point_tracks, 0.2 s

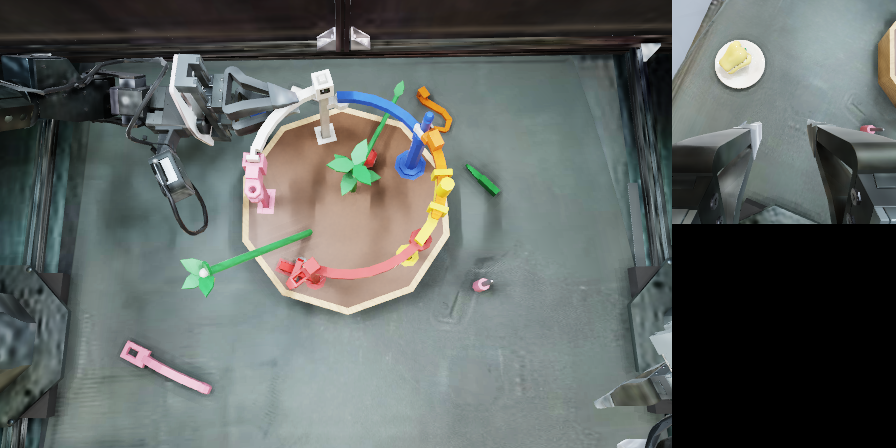R 256 181 470, -46 38 80, -39 -90 20, 34. L -53 -134 578, 100 8 -3, -2 -21 -98, 9. Camera 718, -1 -22 -98
0: (768.3, 412.5, 0.374)
1: (633.8, 453.2, 0.465)
2: (604.3, 395.4, 0.476)
10: (182.7, 96.0, 0.583)
11: (287.4, 97.8, 0.564)
12: (290.2, 109.2, 0.593)

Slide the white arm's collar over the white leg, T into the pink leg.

0: (768.3, 412.4, 0.374)
1: (634.2, 453.6, 0.465)
2: (604.1, 394.6, 0.476)
10: (183.7, 97.0, 0.586)
11: (288.2, 100.6, 0.572)
12: (290.1, 108.4, 0.592)
